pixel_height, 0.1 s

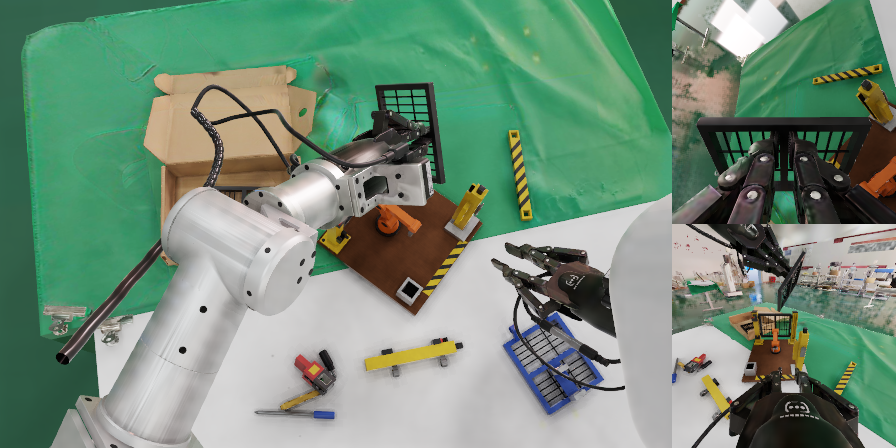R 267 860 242, -61 57 55, 67 0 74, 28. L 117 696 369, 56 58 59, 18 61 -77, 8. Camera 988, 0 94 33, 100 0 0

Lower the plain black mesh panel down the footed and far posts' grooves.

R508259128500500500501 L433133297495490485492
